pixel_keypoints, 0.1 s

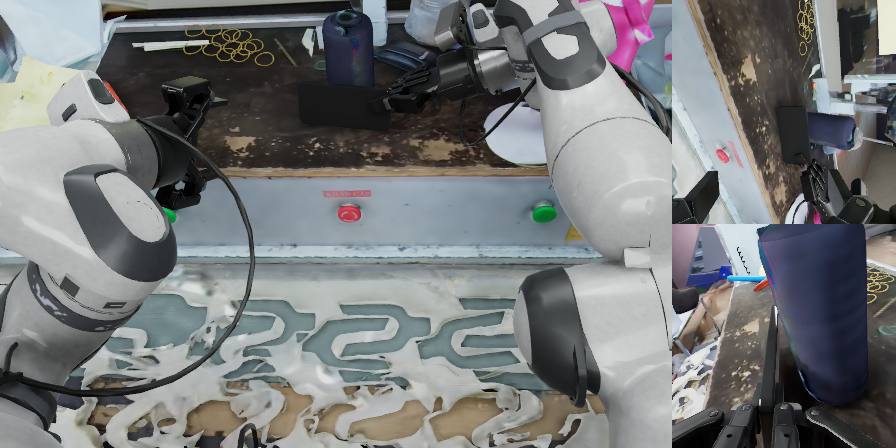R 68 -198 986, -87 21 44, 24 -60 76, 11. L -149 -110 767, 37 -26 89, 16 -93 -33, 88. Camera 1031, -8 -61 -79

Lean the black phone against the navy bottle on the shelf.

R610282508540320512542312503 L324391500387304499379433501
